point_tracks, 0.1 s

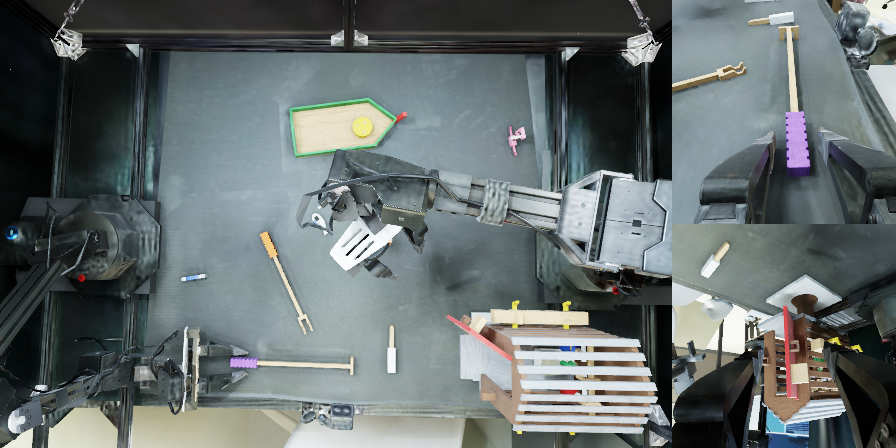R 105 57 651, 43 51 75, 73 -68 4, 46. L -186 276 844, 97 3 22, -2 100 -6, 33. Camera 870, -2 -7 -100
0: (376.4, 220.8, 0.561)
1: (388.7, 275.6, 0.649)
2: (420.0, 246.2, 0.652)
10: (178.3, 365.3, 0.817)
11: (241.8, 376.6, 0.842)
12: (242.7, 349.3, 0.845)

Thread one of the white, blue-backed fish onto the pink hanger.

0: (399.7, 209.2, 0.560)
1: (405.8, 262.1, 0.654)
2: (433.5, 231.1, 0.660)
10: (178.3, 364.8, 0.817)
11: (241.9, 376.3, 0.842)
12: (242.6, 347.5, 0.845)
